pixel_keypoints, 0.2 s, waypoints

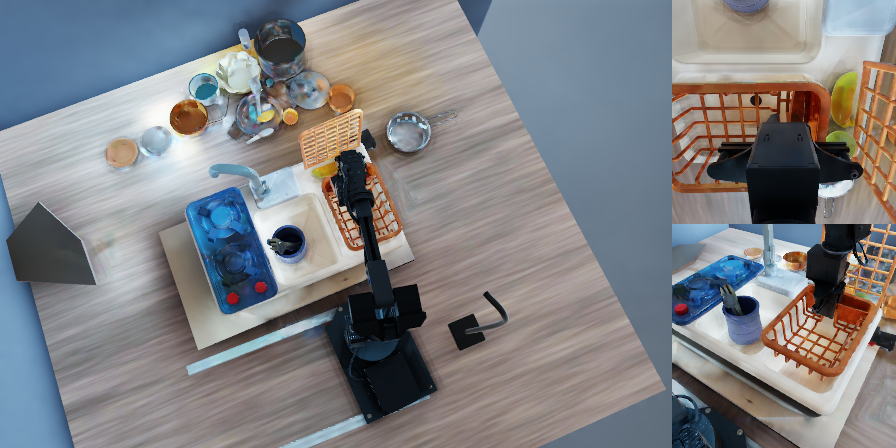R 27 -67 1078, -1 21 98, -38 -90 19, 13. Camera 1131, -1 -25 -97

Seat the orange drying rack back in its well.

R516420500516456501511443499
